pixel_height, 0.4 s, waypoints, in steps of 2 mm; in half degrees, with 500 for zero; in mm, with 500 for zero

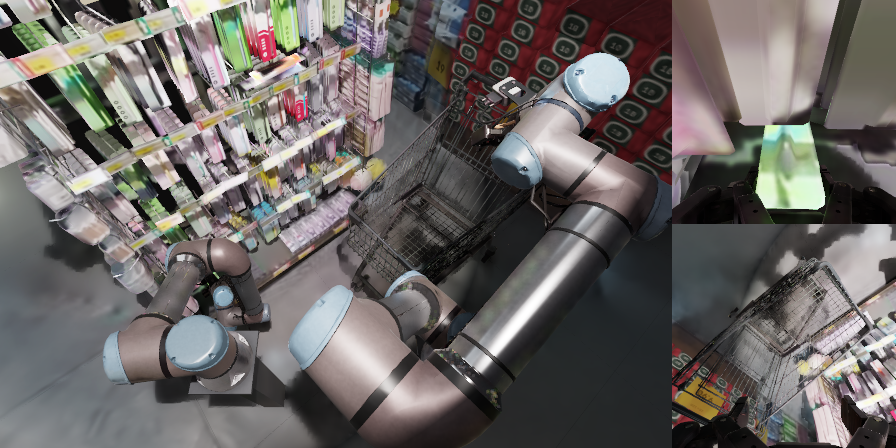R 351 567 561, 2 87 49, -100 1 2, 88. L -609 1559 662, -44 74 51, 76 0 65, 60. Camera 1797, -1 84 54, 100 2 0

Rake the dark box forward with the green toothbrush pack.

L220281121502495502479
